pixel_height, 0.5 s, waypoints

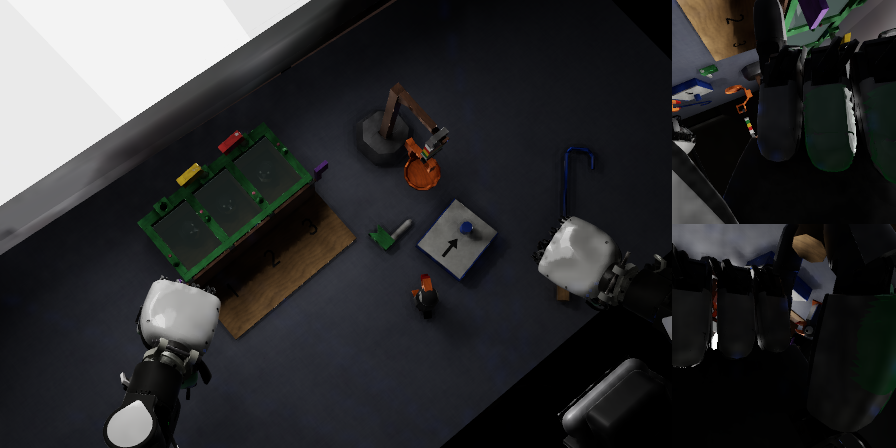R 345 1184 205, -13 98 -12, 74 1 -68, 19, tips 29 95 69, 32 49 73, 19 75 5, 35 73 -7, 50 72 -24. L -200 1118 98, 34 94 -3, 7 0 100, 65, tips 36 -124 67, 38 -34 72, 19 -76 8, 34 -74 -5, 46 -74 -24. Camera 1218, 0 97 22, 100 0 0

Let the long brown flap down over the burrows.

R567269031501500501481t501501500i500500500 L186338100500500500505t500501500i500498500
